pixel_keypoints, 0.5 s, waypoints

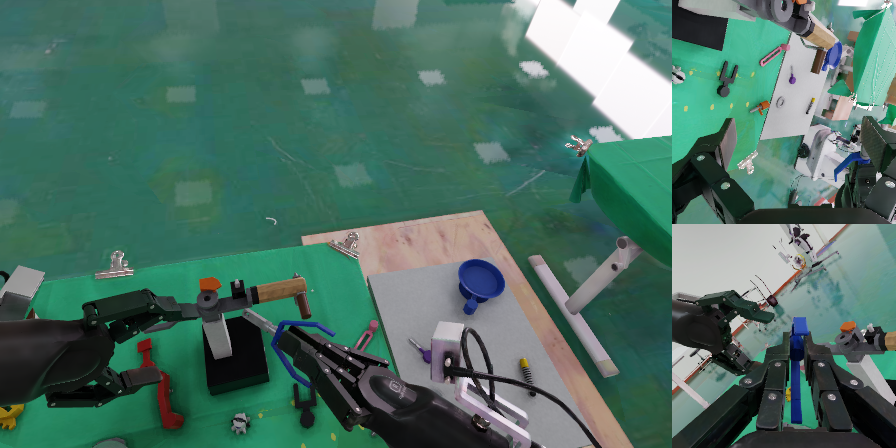R -48 129 460, -84 -47 27, 36 -11 93, 12. L -184 140 487, 61 12 79, 52 -80 -28, 96. Camera 763, 7 -65 -75

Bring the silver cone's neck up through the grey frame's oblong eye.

R552767502454678513462669490 L230720588353645588309737585
